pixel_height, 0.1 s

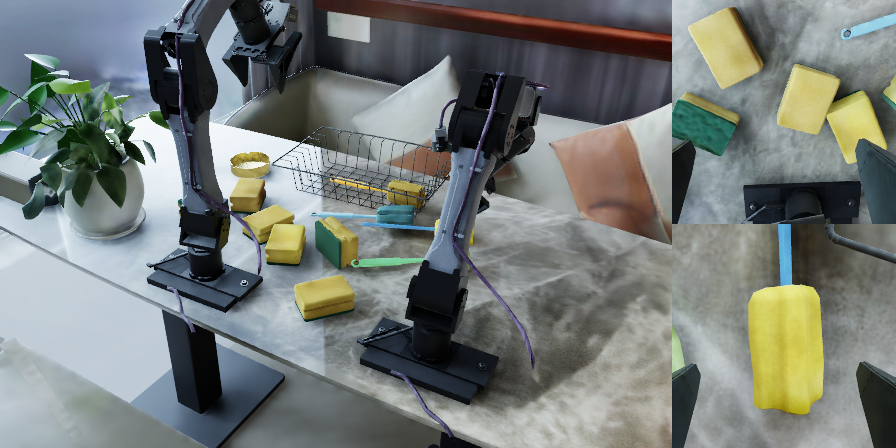R 251 675 1176, -64 76 10, 17 2 98, 84. L -150 451 1300, 25 89 38, 86 -2 -51, 87. Camera 757, 0 52 85, 100 0 0

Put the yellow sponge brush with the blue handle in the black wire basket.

R459210075500500500501 L263082307
